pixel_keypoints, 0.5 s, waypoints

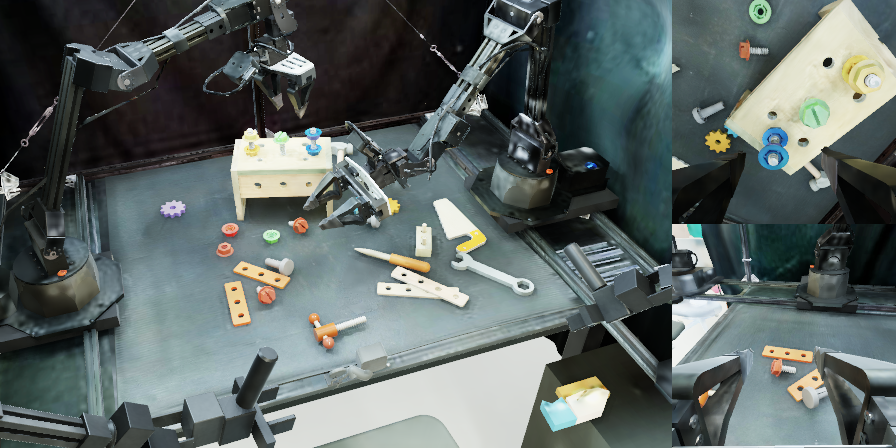R -34 -17 1132, -86 46 -21, -46 -54 70, 52. L -90 -225 1253, 6 76 64, -73 -41 55, 52. Camera 831, 0 -79 -61

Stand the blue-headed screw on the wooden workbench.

R538441500491504498471469502 L444241496437319497465337494
